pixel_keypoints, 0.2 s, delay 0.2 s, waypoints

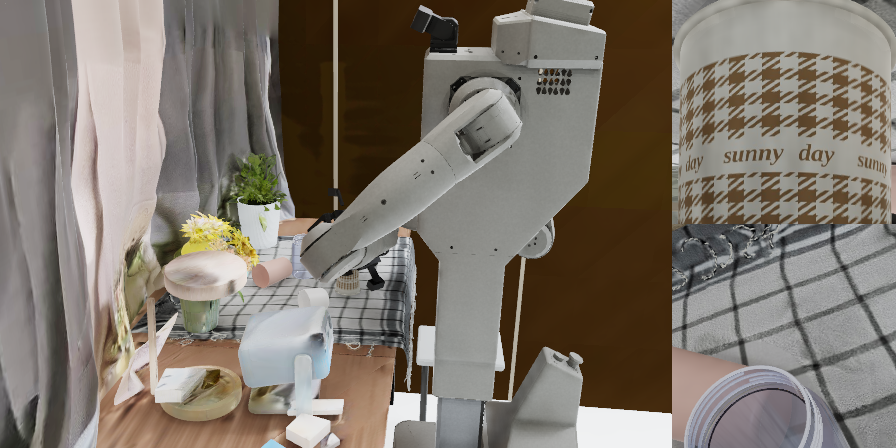R -59 18 2149, -91 32 27, 28 -3 96, 89. L 34 130 2054, -42 49 77, -80 20 -56, 60. Camera 897, 0 -94 -34

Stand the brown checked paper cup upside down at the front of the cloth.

R517490499 L531544502502577504522568501
